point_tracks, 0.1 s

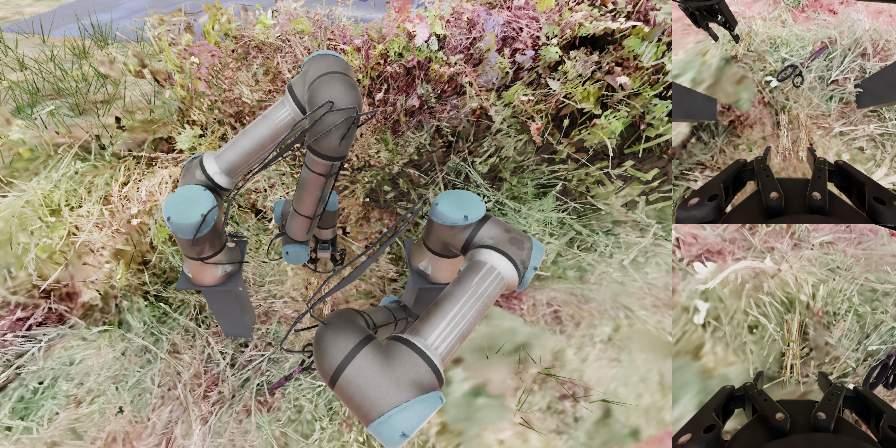R 154 525 1052, -15 55 82, -93 -36 6, 87. L -38 162 1187, -3 78 62, -100 -6 3, 60. Camera 1437, 1 -68 -74
0: (396.7, 385.2, 0.954)
1: (401.2, 397.8, 1.049)
2: (369.1, 384.6, 1.056)
10: (325.6, 244.6, 1.112)
11: (314.0, 269.1, 1.188)
12: (336.6, 270.5, 1.186)

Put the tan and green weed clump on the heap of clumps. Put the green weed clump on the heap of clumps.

0: (396.7, 385.2, 0.954)
1: (401.3, 397.9, 1.049)
2: (369.1, 384.6, 1.056)
10: (323.5, 228.4, 1.062)
11: (310.7, 254.1, 1.142)
12: (336.5, 255.6, 1.139)
